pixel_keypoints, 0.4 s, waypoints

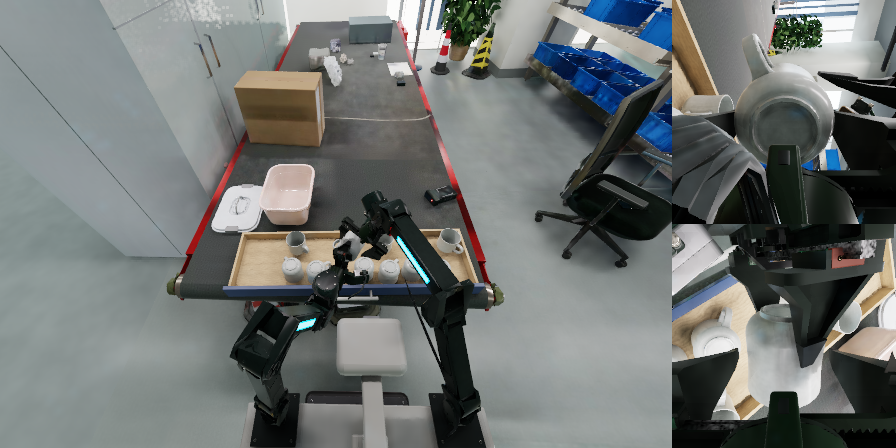R 55 73 872, -45 44 78, -78 -62 -10, 88. L 38 91 880, 36 -68 64, 4 -67 -74, 75. Camera 959, -3 -64 -77

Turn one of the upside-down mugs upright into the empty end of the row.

R532513521526549519501520518 L498584500512533518510548484
